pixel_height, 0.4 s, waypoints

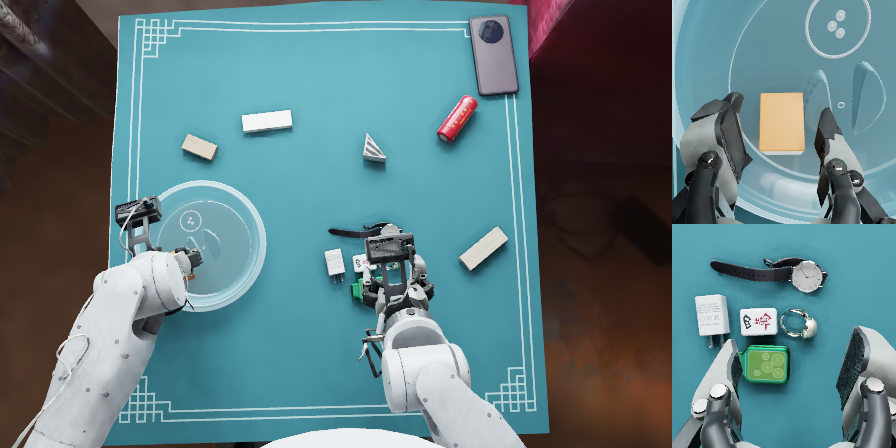R 94 905 62, -9 78 62, 99 2 13, 75. L -275 972 84, -8 97 25, 96 0 29, 50. Camera 992, 0 99 15, 100 0 0

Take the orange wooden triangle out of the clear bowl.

R391269087500500500501 L179259021499500500460
